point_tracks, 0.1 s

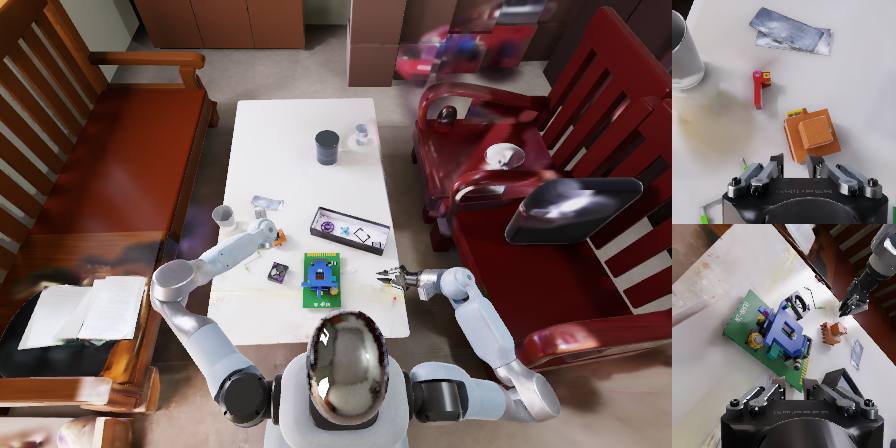R 155 190 1271, -73 2 68, -24 -94 -23, 19. L -279 64 1478, -10 12 99, 98 -15 11, 25. Camera 1383, 2 -53 -85
0: (407.5, 279.1, 1.189)
1: (379.9, 281.2, 1.276)
2: (377.6, 271.4, 1.267)
10: (267.1, 236.7, 1.359)
11: (275.3, 238.4, 1.480)
12: (264.5, 240.0, 1.475)

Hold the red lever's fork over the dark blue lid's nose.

0: (407.6, 279.1, 1.189)
1: (380.0, 281.1, 1.275)
2: (377.7, 271.4, 1.267)
10: (261.2, 233.2, 1.377)
11: (269.1, 234.3, 1.499)
12: (258.7, 236.1, 1.493)
